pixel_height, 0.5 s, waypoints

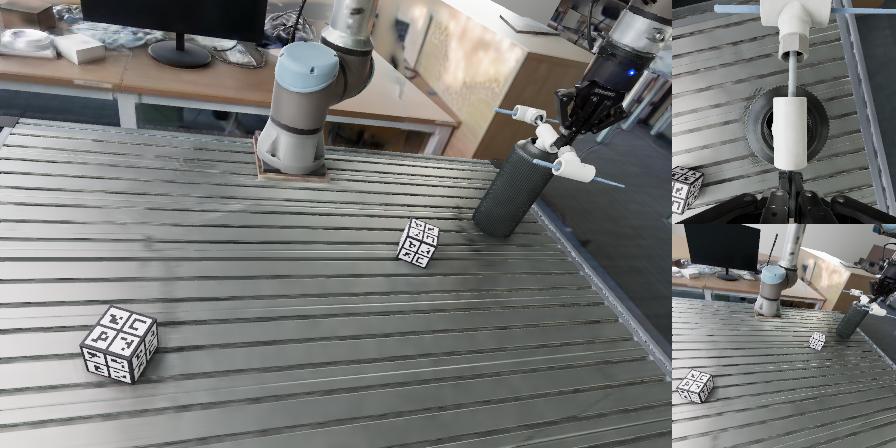R 488 270 653, 0 100 0, 100 0 -3, 5. Camera 519, 15 64 75, 97 -23 0

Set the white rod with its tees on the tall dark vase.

R563143246500500500497
